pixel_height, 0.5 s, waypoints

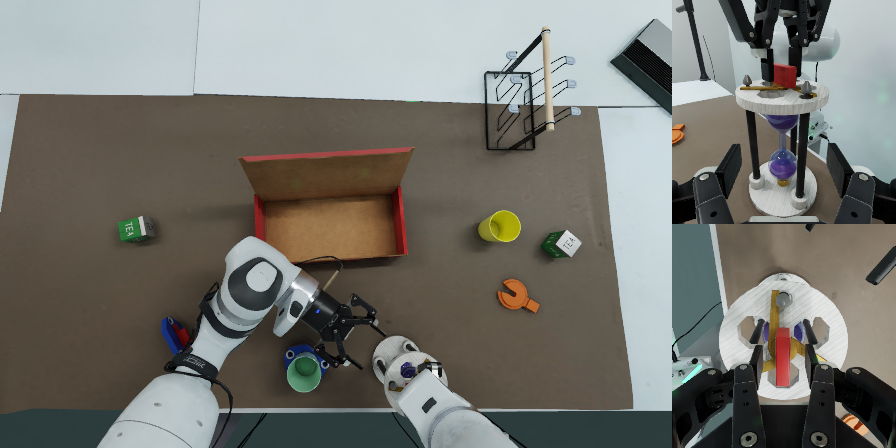R 174 671 -215, 0 100 -1, 4 1 100, 40. L 93 725 -156, 79 12 -60, -61 0 -80, 77. Camera 882, 2 99 15, 100 -2 0

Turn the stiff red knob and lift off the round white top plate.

R420390212500500500460 L372350157500500500499
